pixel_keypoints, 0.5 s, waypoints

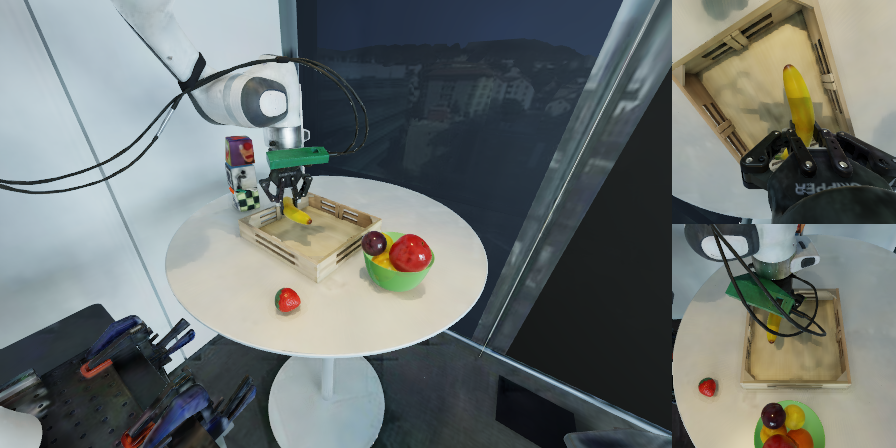R -129 -41 690, -2 87 49, -90 19 -38, 34. Camera 397, 3 -87 -49

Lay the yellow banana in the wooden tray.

R451416511457479499450481518
